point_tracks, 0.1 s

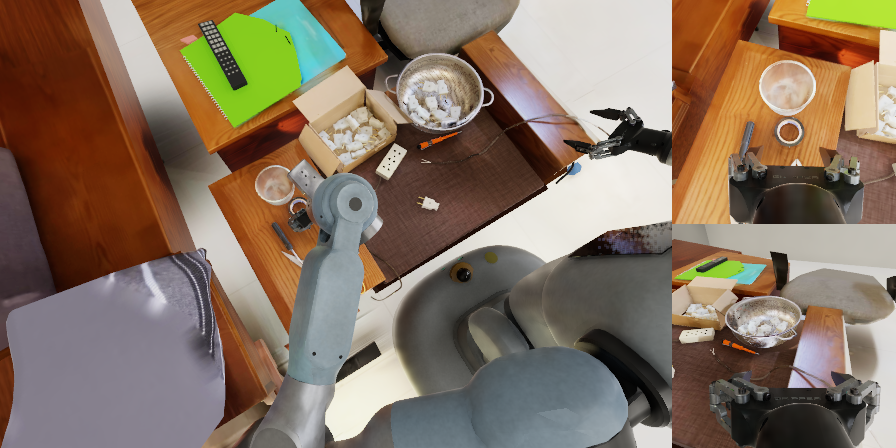R 561 -229 854, -59 -41 69, 69 -70 18, 104. L -65 -35 823, -26 -2 97, 70 -69 17, 76. Camera 959, 0 -24 -97
0: (635.7, 138.6, 0.771)
1: (560.7, 143.3, 0.843)
2: (591.2, 108.9, 0.865)
10: (318.7, 207.4, 0.707)
11: (322.4, 194.0, 0.831)
12: (291.8, 223.1, 0.814)

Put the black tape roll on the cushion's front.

10: (318.5, 207.1, 0.708)
11: (322.2, 193.8, 0.832)
12: (291.7, 222.8, 0.815)
